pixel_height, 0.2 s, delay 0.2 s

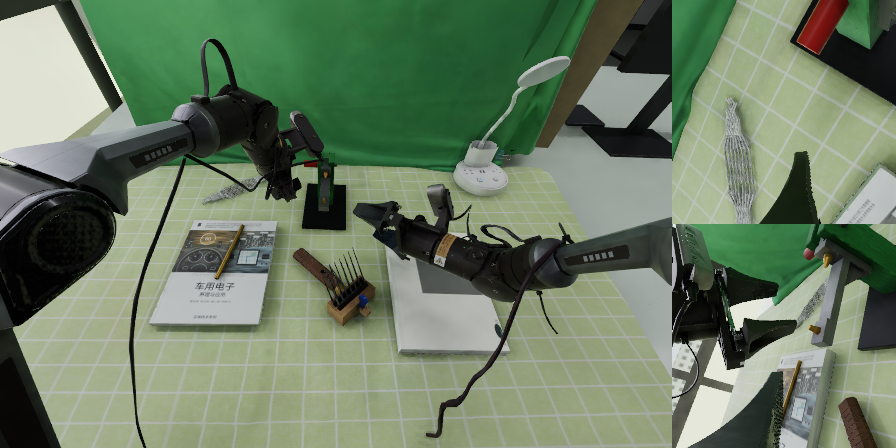R 82 402 372, -76 21 62, 45 86 25, 99. L -94 390 473, 6 88 48, 48 39 -79, 63. Camera 515, 3 74 67, 100 -4 0

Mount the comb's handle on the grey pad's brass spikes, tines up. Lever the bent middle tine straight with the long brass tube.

R382243107519487464501 L261194107481461492501
